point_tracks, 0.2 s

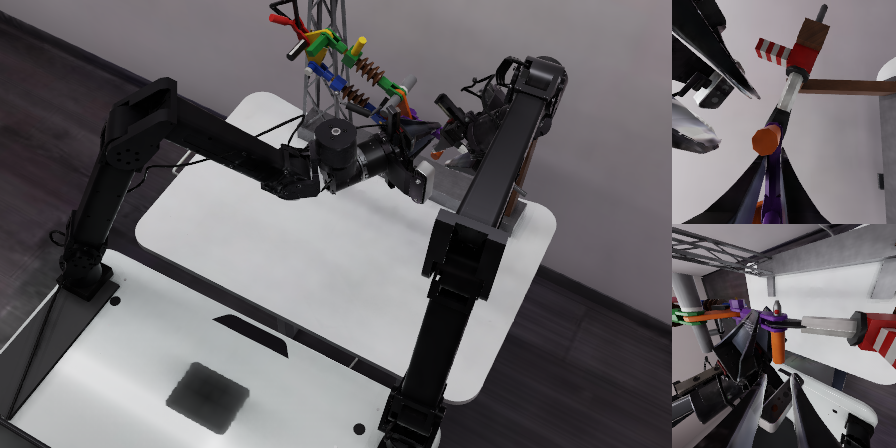R 164 -103 1171, -52 20 83, 68 69 26, 27. L 154 -149 1232, 88 -39 27, 1 59 81, 15. Camera 1233, 0 -57 -82
0: (498.7, 132.1, 1.072)
1: (433.7, 145.1, 1.165)
2: (453.6, 166.9, 1.177)
10: (367.0, 158.5, 1.200)
11: (431.3, 138.2, 1.246)
12: (433.1, 123.1, 1.218)

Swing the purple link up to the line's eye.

0: (498.4, 132.5, 1.073)
1: (432.8, 145.6, 1.165)
2: (453.3, 168.2, 1.178)
10: (366.9, 164.8, 1.214)
11: (432.3, 137.4, 1.245)
12: (431.3, 128.1, 1.230)
